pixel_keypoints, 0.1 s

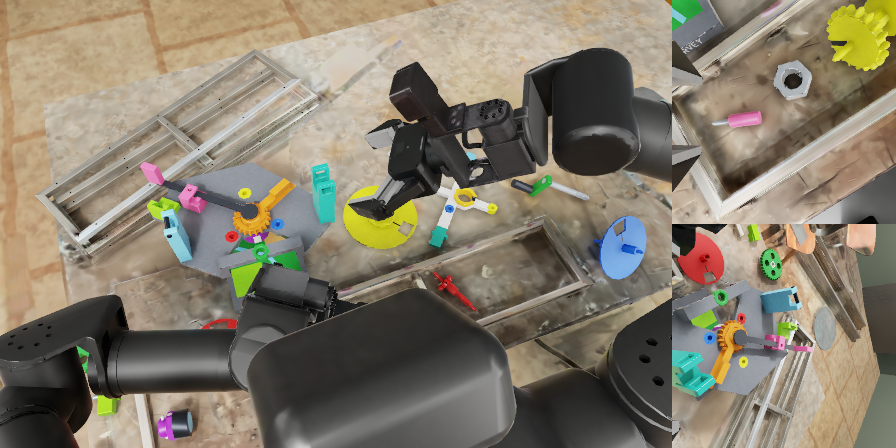R 24 -66 683, -80 14 58, 22 -84 50, 106. L -61 177 816, -4 44 90, -23 87 -44, 46. Camera 877, 0 -52 -86

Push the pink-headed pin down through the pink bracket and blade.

R596399500507487498526375502 L466630510464695504474634509
